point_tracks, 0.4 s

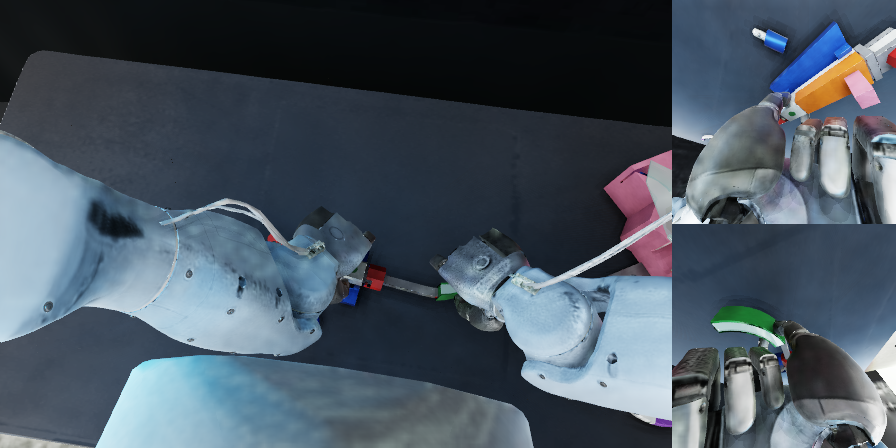R 166 91 735, 9 27 96, 26 92 -29, 16, tips -50 -81 195, -47 -103 195, -27 -76 98, -7 -80 92, 11 -87 83. L 16 65 754, 0 33 94, 27 -91 32, 28, tips -47 78 196, -48 116 197, -22 76 100, -3 78 94, 16 85 83. Camera 773, 0 -33 -94
0: (468.3, 273.6, 0.620)
1: (451.3, 277.1, 0.740)
2: (459.6, 301.6, 0.730)
3: (-0.050, -0.081, 0.195)
4: (-0.047, -0.103, 0.195)
5: (-0.027, -0.076, 0.098)
6: (-0.007, -0.080, 0.092)
7: (0.011, -0.087, 0.083)
10: (349.1, 244.7, 0.641)
11: (351.3, 254.2, 0.762)
12: (342.4, 285.5, 0.747)
13: (-0.047, 0.078, 0.196)
14: (-0.048, 0.116, 0.197)
15: (-0.022, 0.076, 0.100)
16: (-0.003, 0.078, 0.094)
17: (0.016, 0.085, 0.083)

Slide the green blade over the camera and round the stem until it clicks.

0: (463.0, 272.3, 0.620)
1: (450.0, 282.5, 0.738)
2: (453.6, 296.5, 0.732)
10: (349.0, 244.7, 0.641)
11: (348.8, 263.1, 0.758)
12: (345.0, 276.2, 0.751)
